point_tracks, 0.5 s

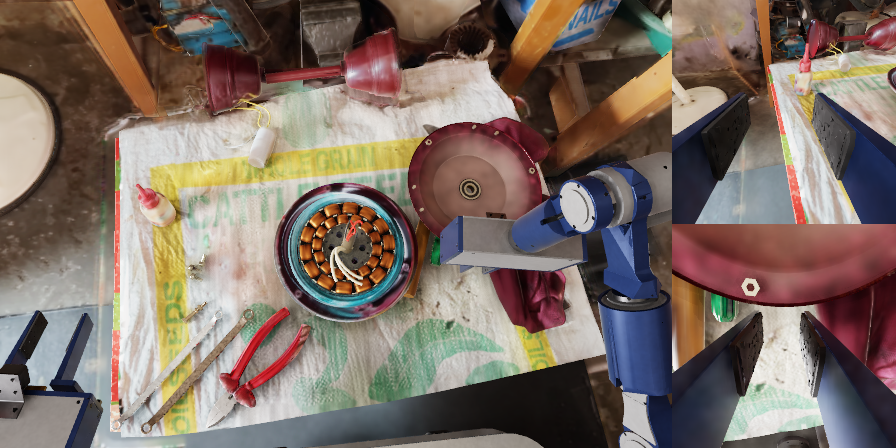R 213 61 722, -4 26 97, 100 8 2, 27. L -334 125 574, 2 -72 69, 100 6 3, 48. Camera 734, 5 -33 -94
0: (505.9, 247.2, 0.606)
1: (460.1, 262.6, 0.721)
2: (490.4, 264.8, 0.722)
10: (12.1, 427.5, 0.491)
11: (89.3, 328.2, 0.575)
12: (32.7, 325.2, 0.573)

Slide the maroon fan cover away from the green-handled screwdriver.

0: (501.4, 210.2, 0.622)
1: (457.5, 226.3, 0.739)
2: (486.9, 228.4, 0.740)
10: (12.1, 427.5, 0.491)
11: (89.7, 328.3, 0.575)
12: (32.3, 325.2, 0.573)
